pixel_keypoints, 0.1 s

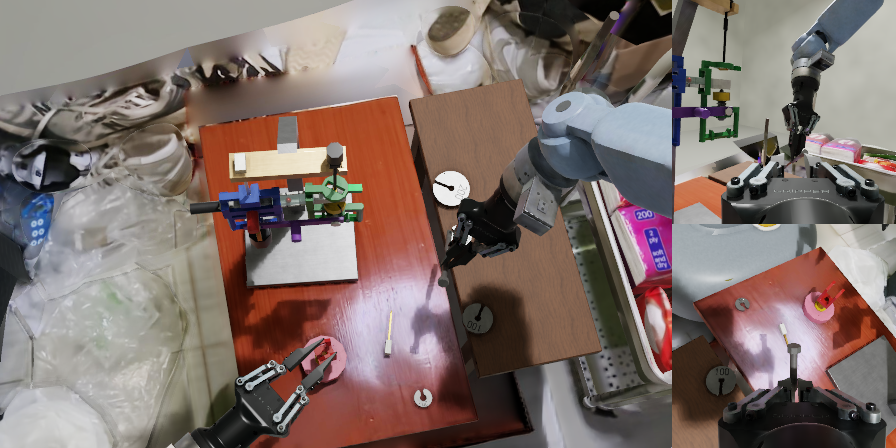R 154 54 1252, -43 52 74, -85 -50 -15, 8. L -15 161 1149, 74 -64 21, 67 68 -29, 23. Camera 1352, 0 -30 -95

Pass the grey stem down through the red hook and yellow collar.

R647505493600580487590568489 L417787500498706501478673499
